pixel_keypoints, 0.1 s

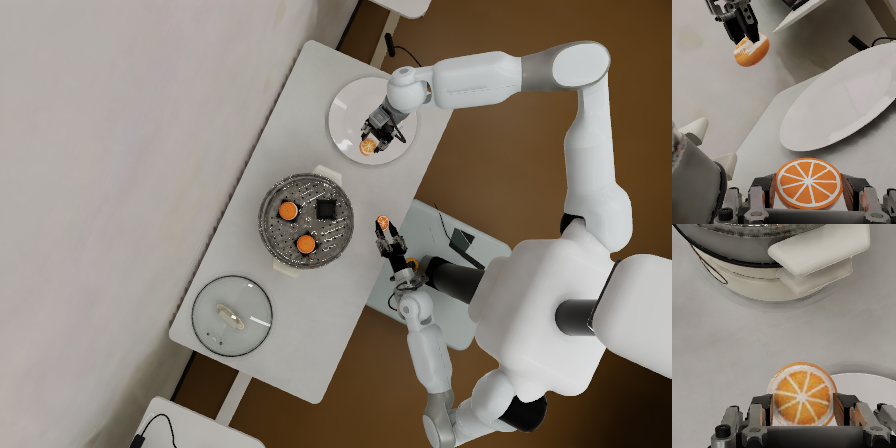R 102 -240 1252, -21 27 94, -70 -72 5, 47. L 154 -3 1329, -30 -89 34, 79 -4 61, 53. Camera 1466, 1 -4 -100

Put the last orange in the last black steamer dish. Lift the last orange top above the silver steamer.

R539362477534402479520382479 L559553487552501483540501484
